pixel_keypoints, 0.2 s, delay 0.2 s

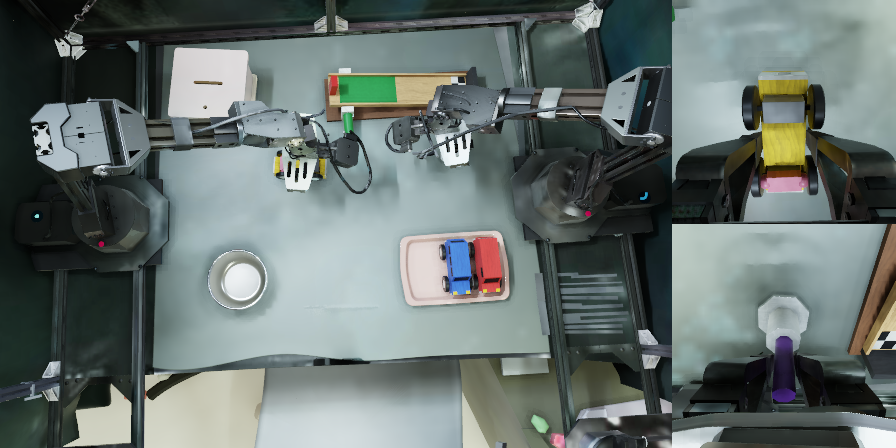R 259 -169 999, 34 14 93, -6 -98 17, 17. L -76 -122 1025, 1 18 98, -6 98 -18, 36. Camera 1029, 0 -18 -98

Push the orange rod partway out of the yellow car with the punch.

R619345487627382490625367487 L459386500464421503464407497
